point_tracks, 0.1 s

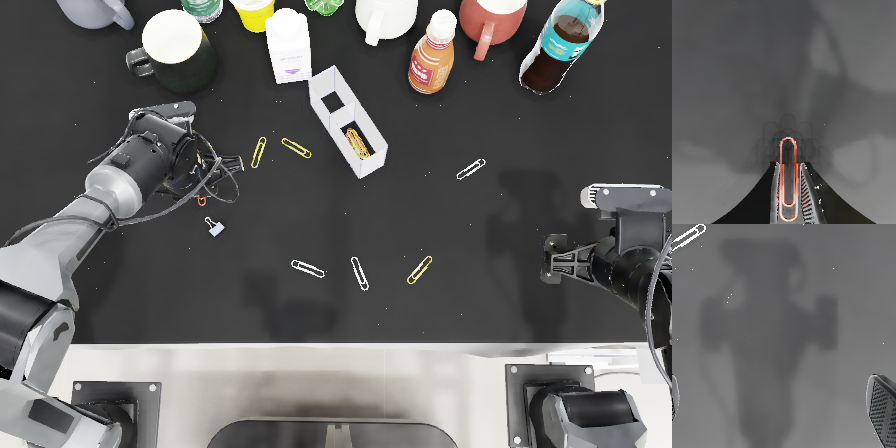R 302 27 757, 1 -18 98, 100 0 -1, 98. L -197 -56 909, -2 12 99, 98 -21 4, 9. Camera 893, 0 -24 -97
0: (637.7, 272.6, 0.639)
1: (541.5, 246.4, 0.758)
2: (641.4, 246.5, 0.757)
10: (178.7, 166.7, 0.790)
11: (207.8, 182.4, 0.909)
12: (187.5, 186.6, 0.908)

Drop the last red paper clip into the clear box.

0: (637.7, 272.5, 0.639)
1: (541.4, 246.3, 0.758)
2: (641.5, 246.4, 0.757)
10: (178.4, 163.7, 0.777)
11: (208.3, 179.1, 0.896)
12: (191.0, 182.9, 0.896)
